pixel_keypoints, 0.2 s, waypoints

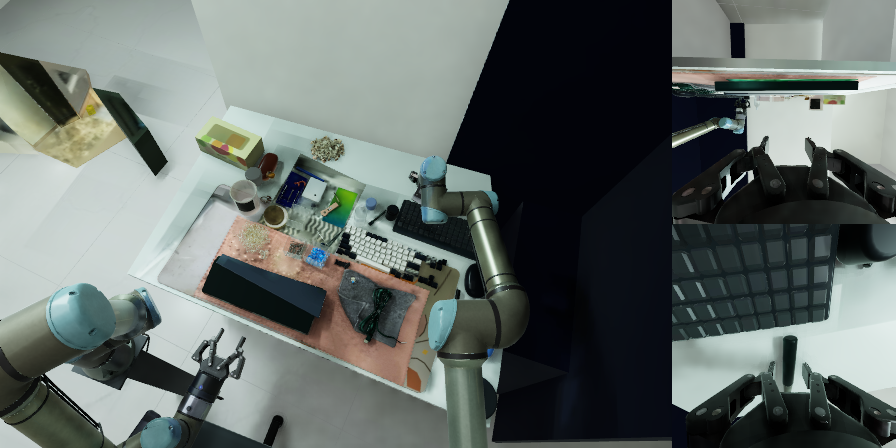R 327 -133 1526, 13 9 99, -86 -48 15, 46. L -288 309 1158, 37 -82 43, -93 -33 17, 60. Camera 1307, 0 -47 -88

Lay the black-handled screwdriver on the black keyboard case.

R592436502598453501579438502 L375730500385659499409674500
